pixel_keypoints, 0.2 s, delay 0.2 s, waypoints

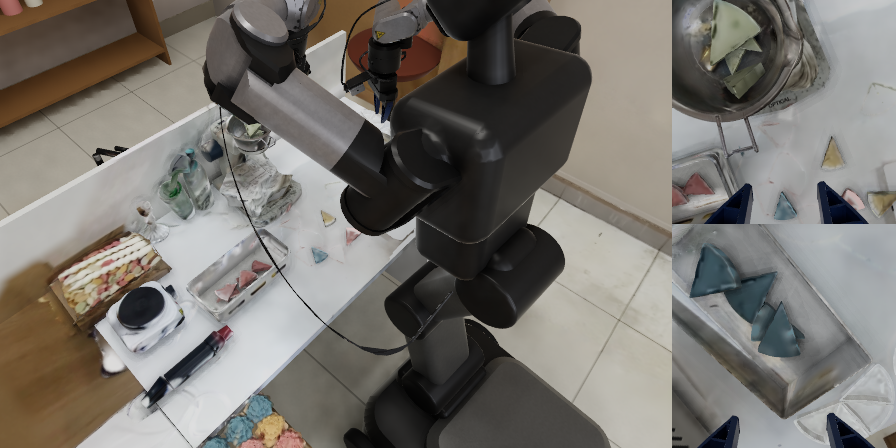R 135 -327 1358, 0 64 77, -29 -74 61, 42. L -128 -285 1054, -15 47 87, 84 -40 36, 31. Camera 1011, 0 -63 -77

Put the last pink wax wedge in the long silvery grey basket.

R548284500549345502542329498 L493389631499445600478436622
